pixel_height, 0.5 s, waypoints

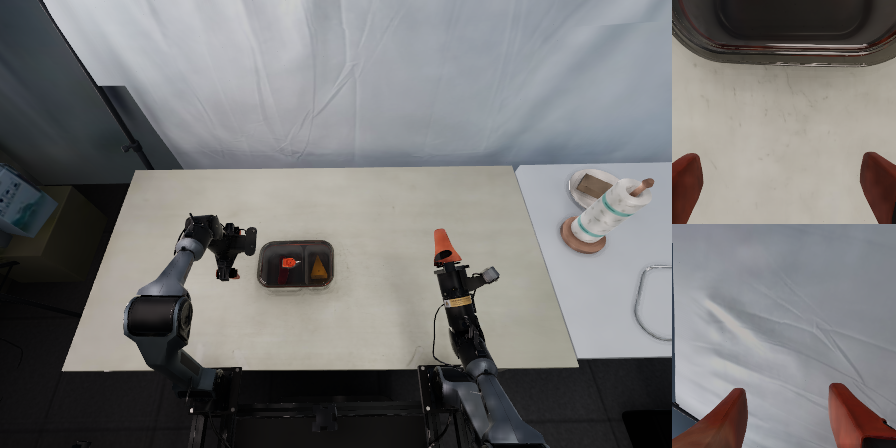R 227 683 367, -19 -33 92, 27 89 37, 47. L -297 924 419, 8 99 7, 4 6 -100, 92. Camera 1020, -1 86 50, 100 1 0

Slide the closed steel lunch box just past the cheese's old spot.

R442234343501500499501 L237263091498503498499
